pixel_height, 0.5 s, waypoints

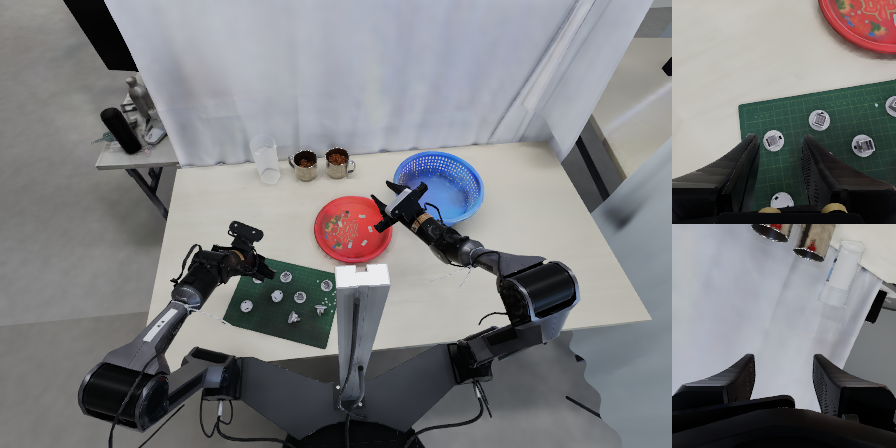R 120 723 551, -57 17 80, -74 32 -60, 48. L -210 810 402, 12 86 50, 91 10 -39, 34. Camera 972, 0 85 53, 100 0 0

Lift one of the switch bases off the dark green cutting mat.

R360196214503482500499 L271262113468521514499
